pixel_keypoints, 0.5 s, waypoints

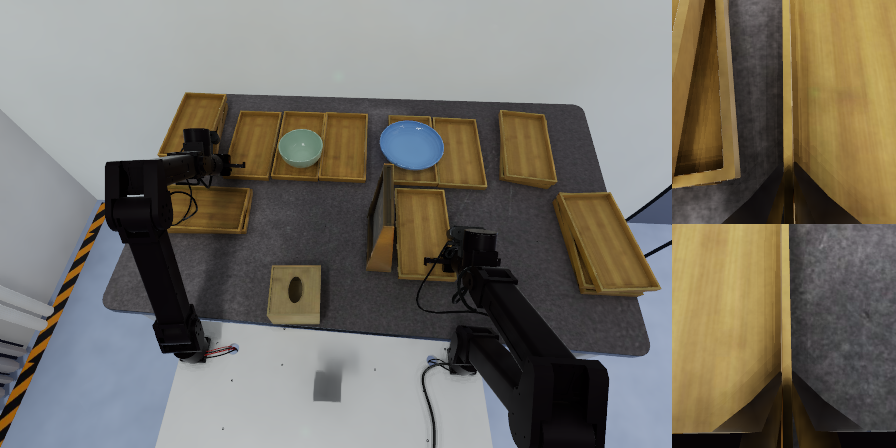R 295 79 872, 5 -13 99, 100 4 -4, 5. L -337 -177 1042, 4 -17 98, 100 5 -4, 5. Camera 834, -1 -50 -86

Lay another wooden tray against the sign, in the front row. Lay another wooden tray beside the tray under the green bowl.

R627564525610541520617542521 L371411497390410497385409497
